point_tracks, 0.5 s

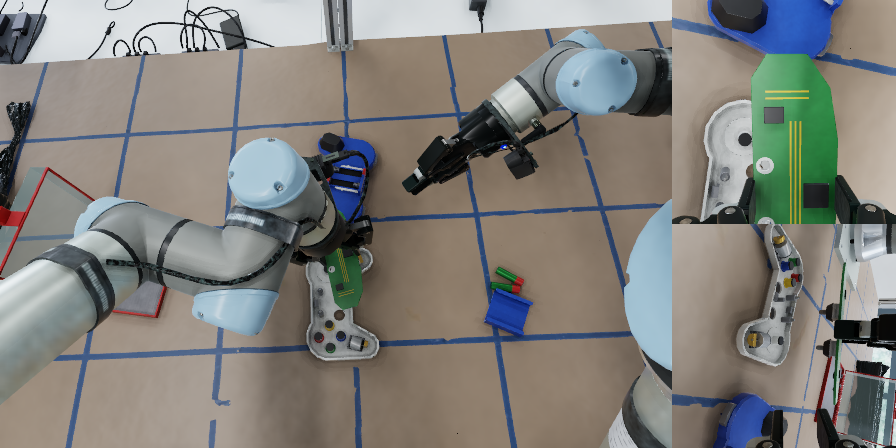R 129 -64 769, -74 58 33, -50 -14 -86, 25. L 6 48 746, 25 32 91, 94 -30 -15, 53. Camera 823, -6 -41 -91
0: (474.5, 138.8, 0.729)
1: (418.5, 188.1, 0.788)
2: (408.9, 182.3, 0.749)
10: (319.0, 230.7, 0.637)
11: (361.4, 247.2, 0.741)
12: (318.6, 260.4, 0.752)

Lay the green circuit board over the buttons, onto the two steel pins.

0: (474.4, 138.8, 0.729)
1: (418.4, 188.1, 0.788)
2: (408.9, 182.3, 0.749)
10: (314.6, 243.1, 0.624)
11: (343.0, 264.3, 0.731)
12: (322.9, 269.3, 0.735)
